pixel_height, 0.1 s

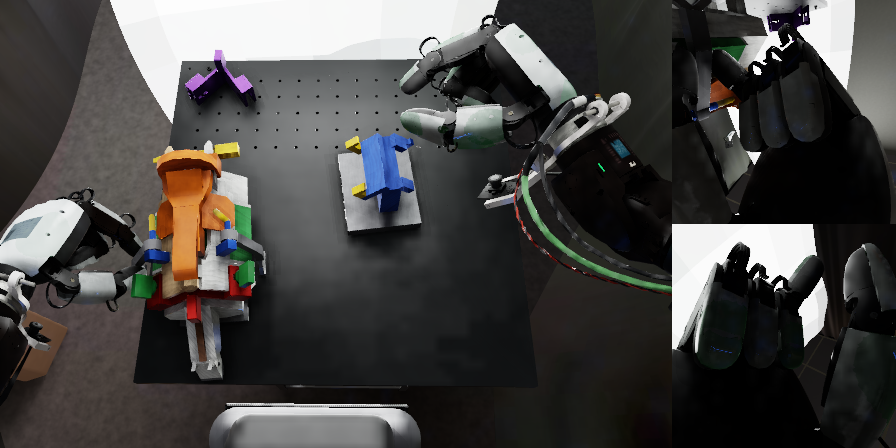R 62 458 327, -99 -16 -1, 0 7 -100, 19, tips 40 94 67, 43 52 75, 23 76 1, 39 72 -12, 53 71 -25. L -255 621 217, 89 43 15, -14 -5 99, 10, tips 33 -91 74, 36 -58 79, 15 -76 10, 30 -76 -4, 44 -76 -15. Camera 700, -2 92 39, 100 3 0

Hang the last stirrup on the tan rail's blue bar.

R410101242500500500506t500499500i500500500 L135257081501499501490t500500500i500500500
